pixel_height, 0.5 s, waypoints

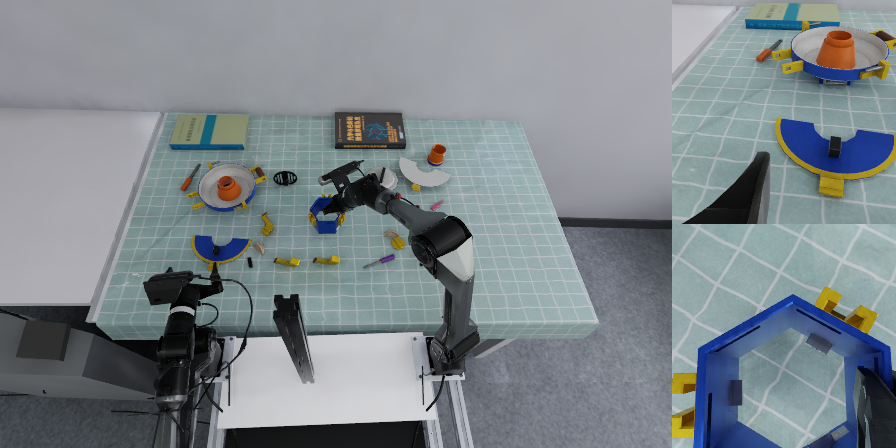R 23 875 602, -25 88 40, 86 0 52, 4. L -343 823 364, -16 36 92, 99 5 15, 100. Camera 968, 1 85 52, 100 -2 0

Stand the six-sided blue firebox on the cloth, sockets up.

R336206077501499501496 L193271146
